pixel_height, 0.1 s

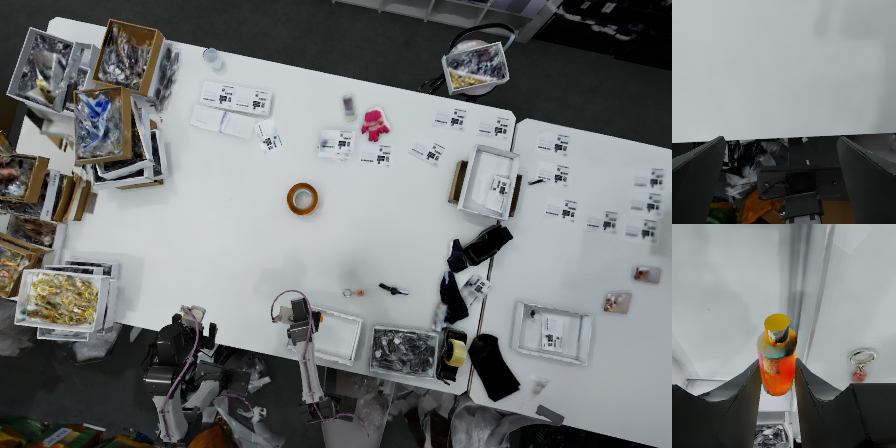R -80 1414 -301, 0 100 -2, 20 2 98, 25. L -453 1196 -281, 13 88 46, 97 -1 -25, 87. Camera 1503, 0 100 5, 100 0 0

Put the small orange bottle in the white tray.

R312327089502504500475 L203326307500500500500
